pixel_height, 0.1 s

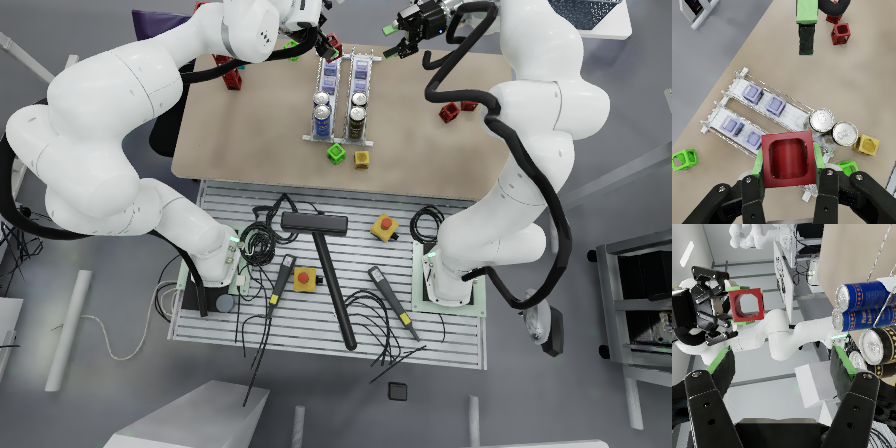R 144 757 730, -92 16 -36, 17 98 -1, 74. L -12 723 686, 50 82 27, 49 -1 -87, 45. Camera 1042, 1 96 26, 100 -1 0

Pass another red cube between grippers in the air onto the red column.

R400054258493520472501 L305042328499482502460
